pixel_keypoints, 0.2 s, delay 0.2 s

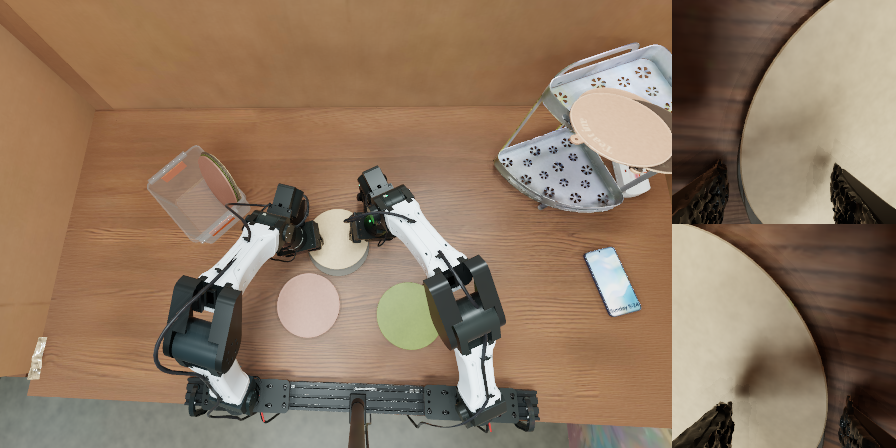R 70 28 949, -25 30 92, 96 -4 27, 51. L -62 52 952, 36 20 91, 92 -24 -31, 49. Camera 945, -6 -27 -96

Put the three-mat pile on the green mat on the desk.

R537498506505523501533519506 L460518505494527503473535502
